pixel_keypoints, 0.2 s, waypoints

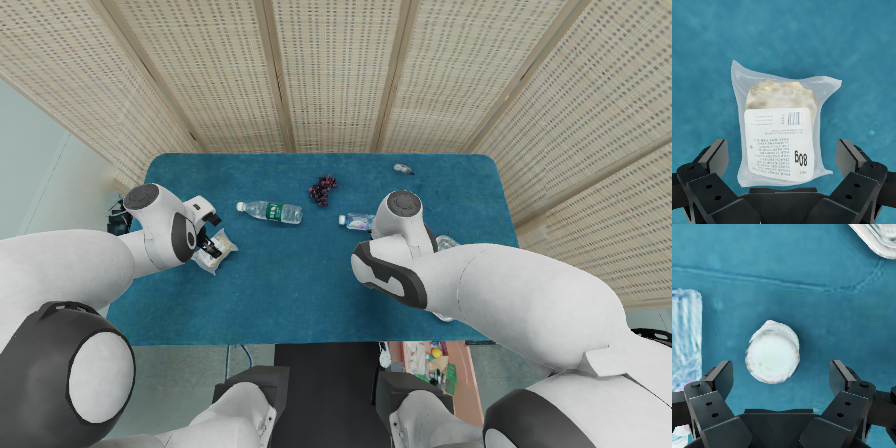R 132 80 841, -2 37 93, 4 93 -37, 75. L -403 66 836, -3 38 93, 76 61 -23, 85. Camera 891, 2 -38 -93

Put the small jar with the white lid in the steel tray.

R547519506539516505541559505 L357511509386546508364516507
